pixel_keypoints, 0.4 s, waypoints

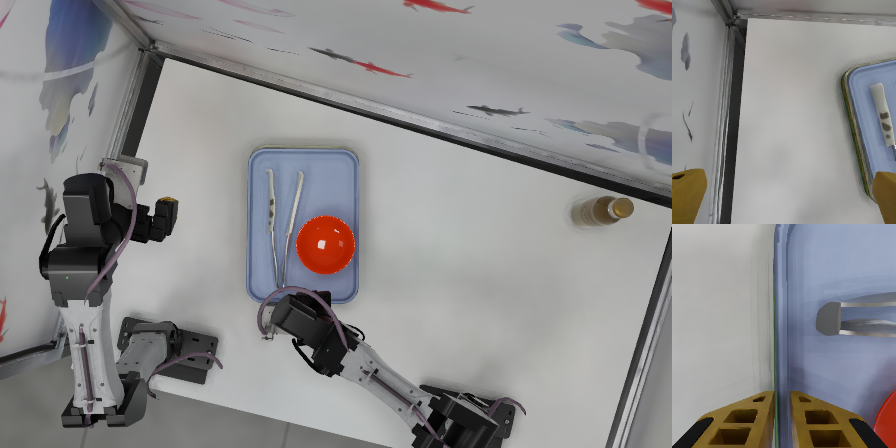R -64 158 1466, -27 -23 93, 1 -97 -24, 7. L -330 -46 1228, 12 -44 89, 97 22 -2, 94. Camera 1543, -1 -4 -100

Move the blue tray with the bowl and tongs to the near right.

R483653476466625476466610477 L274507500
